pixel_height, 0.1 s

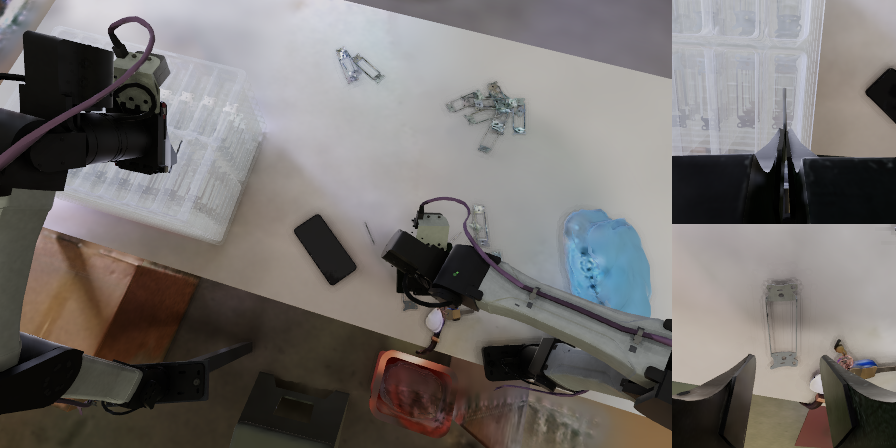R 173 722 65, 2 97 25, 100 -1 -2, 53. L -272 498 248, 11 84 53, 98 0 -22, 2. Camera 788, 0 97 26, 100 0 0

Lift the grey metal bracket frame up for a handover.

R415280057500499500499 L173158281500503500498
